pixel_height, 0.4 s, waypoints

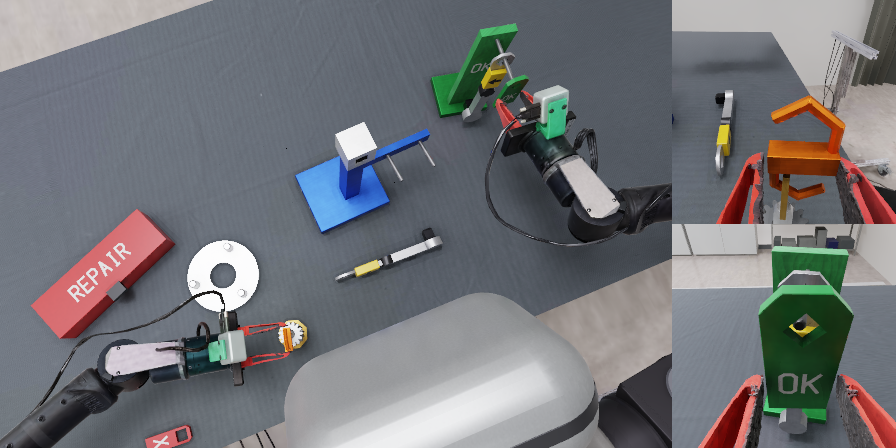R 286 704 368, -30 29 91, 95 -2 32, 35. L -84 765 -13, 97 18 16, 16 -3 -99, 36. Camera 919, 0 97 22, 100 0 0

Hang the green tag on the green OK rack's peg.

R508093212500500501465 L283340154500500500464
